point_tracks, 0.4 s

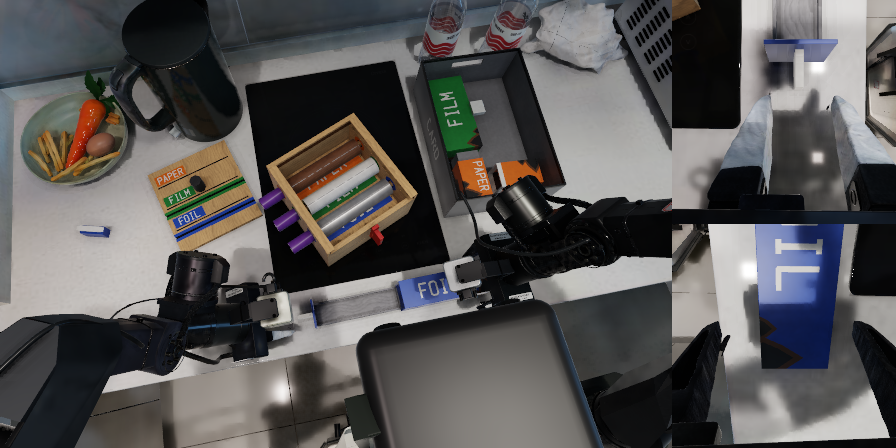R 230 87 683, -26 34 90, -20 -94 29, 72. L -81 150 680, 63 11 77, 19 94 -29, 31. Camera 743, 0 -29 -96
0: (529.6, 258.9, 0.574)
1: (488.0, 306.8, 0.670)
2: (470.8, 251.2, 0.696)
10: (222.9, 322.8, 0.588)
11: (288.1, 333.8, 0.673)
12: (283.0, 302.0, 0.688)

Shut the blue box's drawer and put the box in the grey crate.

0: (522.8, 260.3, 0.588)
1: (483.1, 307.0, 0.683)
2: (466.5, 252.3, 0.709)
10: (231.2, 322.4, 0.597)
11: (294.4, 333.2, 0.683)
12: (289.1, 301.1, 0.698)
